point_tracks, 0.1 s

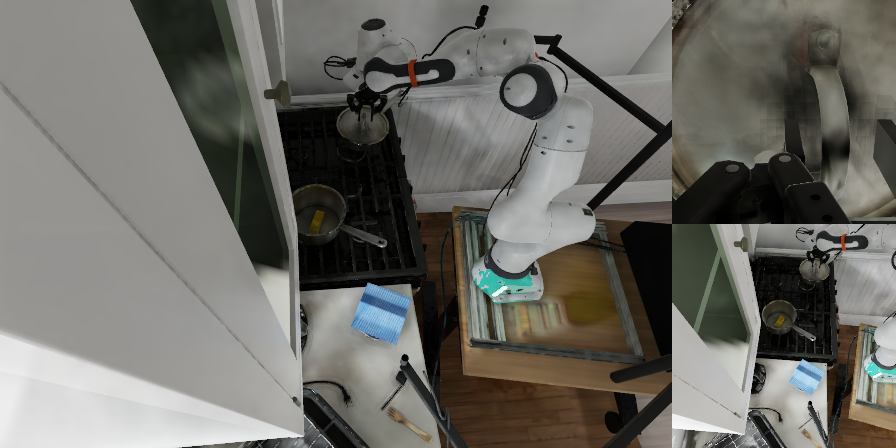R 105 -381 1363, 0 52 86, 100 5 -3, 41. Camera 1129, 0 -51 -86
0: (367.9, 89.5, 1.260)
1: (357.0, 116.7, 1.363)
2: (374.0, 117.3, 1.362)

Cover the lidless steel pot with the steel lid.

0: (367.3, 90.3, 1.262)
1: (356.4, 117.3, 1.366)
2: (373.3, 118.0, 1.364)
